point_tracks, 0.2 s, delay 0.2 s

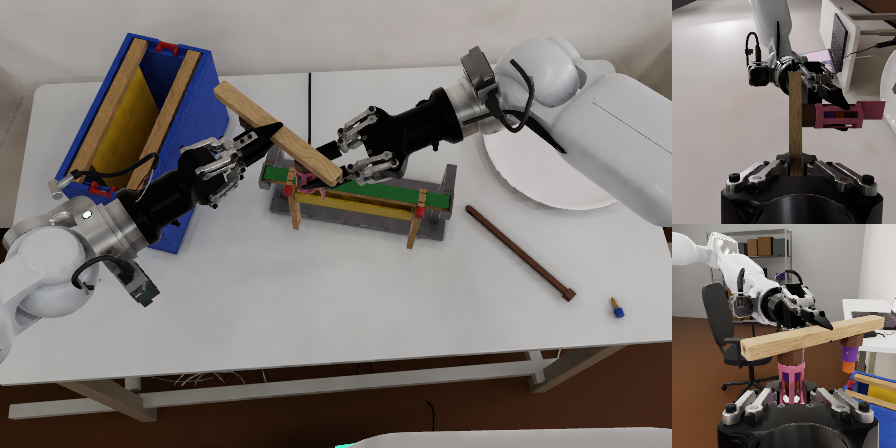R -35 -59 786, -92 38 12, -31 -87 39, 26. L -71 -108 750, 80 -55 24, 0 41 91, 14. Camera 1081, 0 -40 -91
0: (398.3, 136.7, 0.772)
1: (312.6, 191.8, 0.777)
2: (301.5, 160.4, 0.795)
10: (186.6, 186.5, 0.721)
11: (276.4, 139.2, 0.766)
12: (273.8, 123.6, 0.735)

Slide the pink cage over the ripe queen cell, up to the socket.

0: (398.6, 135.1, 0.767)
1: (309.1, 181.5, 0.777)
2: (304.2, 167.7, 0.785)
10: (186.6, 186.7, 0.722)
11: (275.9, 136.5, 0.760)
12: (274.4, 127.3, 0.741)
